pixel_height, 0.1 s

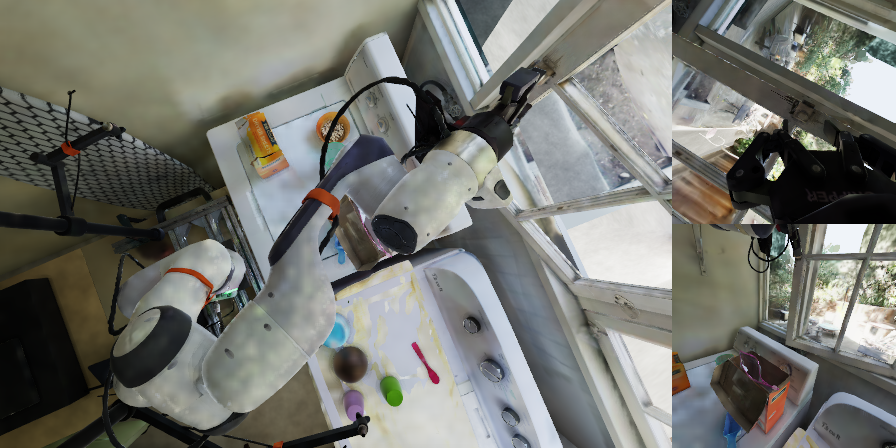R 312 506 252, 69 23 68, -15 -88 45, 59. Camera 1171, 0 100 8, 100 0 0

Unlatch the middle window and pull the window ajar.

R513107673499499501529
